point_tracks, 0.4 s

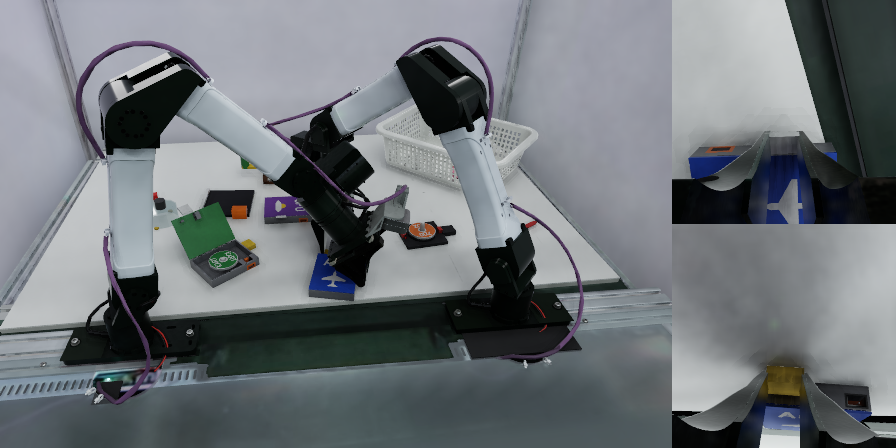R -11 51 983, -3 91 41, 99 8 -10, 24. L 51 94 888, 63 69 36, -14 56 -82, 22. Camera 607, 0 -83 -56
0: (332.1, 193.4, 0.934)
1: (319.6, 248.6, 0.986)
2: (341.3, 250.5, 0.981)
10: (322.2, 230.4, 0.844)
11: (363.3, 283.3, 0.871)
12: (365.5, 268.4, 0.905)

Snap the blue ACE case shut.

0: (332.1, 193.4, 0.934)
1: (314.3, 248.1, 0.987)
2: (346.6, 251.0, 0.980)
10: (322.1, 231.4, 0.845)
11: (362.1, 289.3, 0.862)
12: (365.6, 265.6, 0.916)
